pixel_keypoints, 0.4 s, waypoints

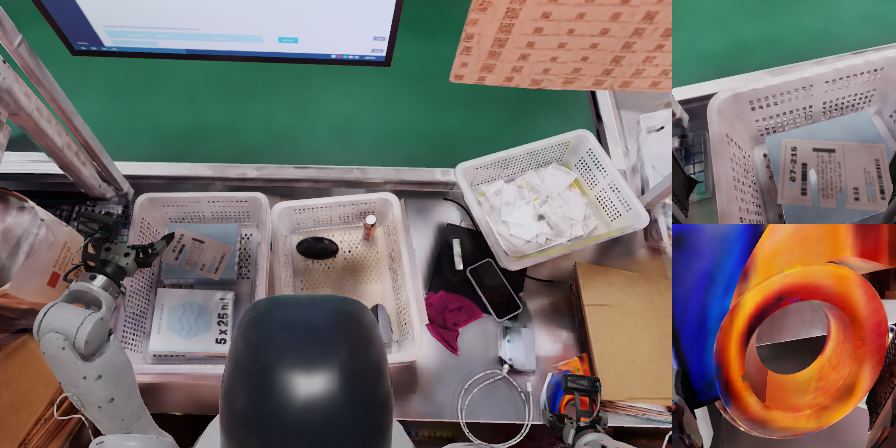R 514 421 1133, 16 -5 99, 98 8 -16, 107. L -388 0 1041, 26 -74 62, 96 25 -10, 121. Camera 1259, 1 -41 -91

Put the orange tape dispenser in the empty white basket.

R719759473670731465708716489
